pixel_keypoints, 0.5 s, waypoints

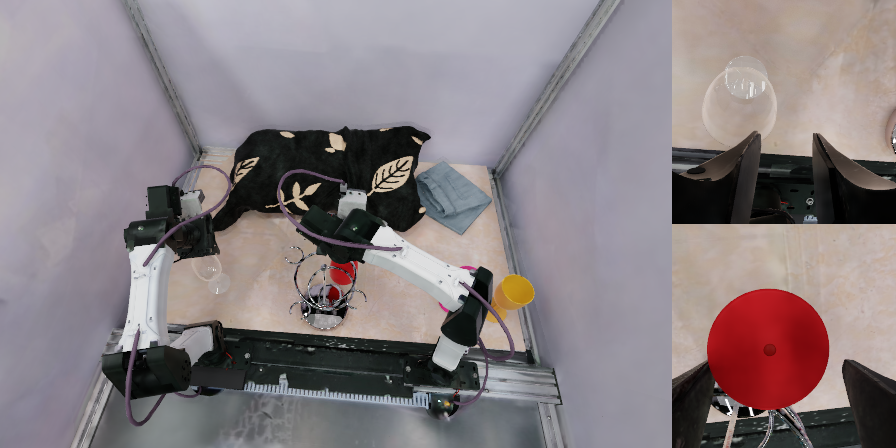R 32 54 856, 14 -15 98, 99 10 -12, 89. L -328 66 884, 10 4 99, 99 -13 -10, 34. Camera 1000, 1 -54 -84

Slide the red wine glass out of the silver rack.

R506543524490522519531530524 L349541500385536499362540500
